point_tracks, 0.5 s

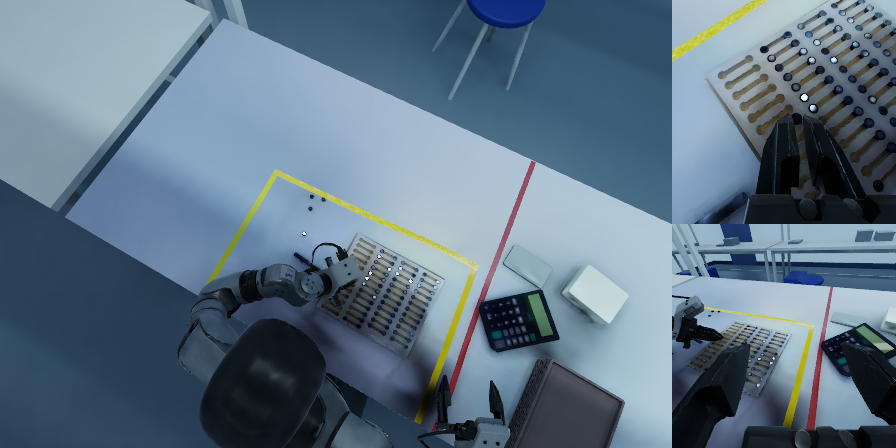R 239 290 712, 9 -85 53, 99 13 3, 80. L 40 126 934, 65 -4 76, 39 87 -29, 9. Camera 964, 0 -30 -95
0: (474.7, 461.8, 0.649)
1: (441.3, 381.4, 0.711)
2: (495.5, 387.7, 0.714)
10: (318.1, 285.4, 0.843)
11: (355.3, 283.0, 0.929)
12: (350.2, 271.7, 0.938)

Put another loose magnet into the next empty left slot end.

10: (323.6, 295.9, 0.848)
11: (360.0, 294.5, 0.934)
12: (356.9, 285.4, 0.941)
